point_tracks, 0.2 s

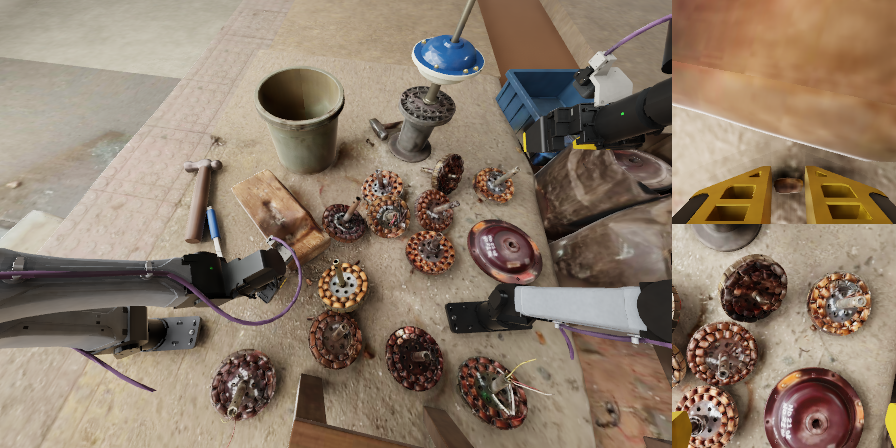R 415 -153 430, -4 0 100, 100 -5 4, 93. L -158 136 605, 24 11 97, 80 55 -26, 13. Camera 617, 3 -45 -89
0: (643.6, 112.0, 0.310)
1: (526.4, 144.2, 0.427)
2: (583.7, 141.9, 0.432)
10: (249.6, 280.7, 0.489)
11: (281.3, 278.6, 0.601)
12: (272.4, 271.2, 0.609)

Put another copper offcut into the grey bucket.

0: (643.7, 112.0, 0.310)
1: (526.5, 144.1, 0.427)
2: (583.7, 141.8, 0.432)
10: (231.1, 285.9, 0.457)
11: (267.3, 276.0, 0.571)
12: (261.4, 271.4, 0.575)
